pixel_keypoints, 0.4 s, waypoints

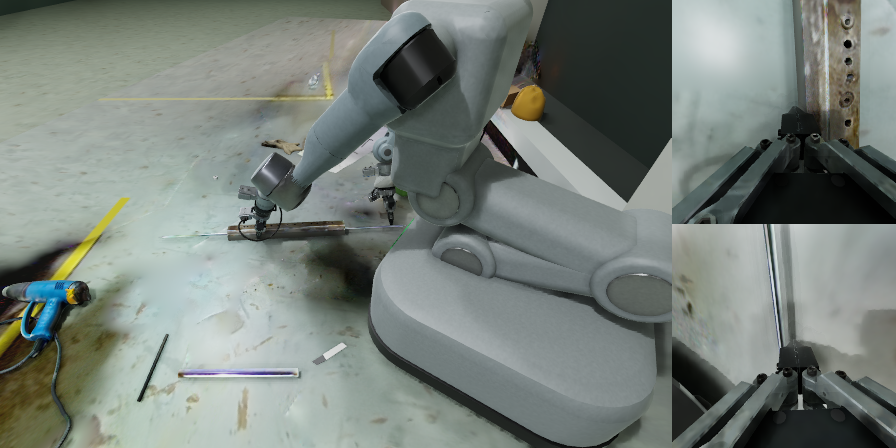R 219 0 1352, 13 93 35, -4 -35 94, 0. L -295 50 1288, -29 63 72, -1 -75 66, 0. Camera 877, 0 -77 -63

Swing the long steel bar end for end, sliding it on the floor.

R557458500560502498559500498 L422491504417516503416523504
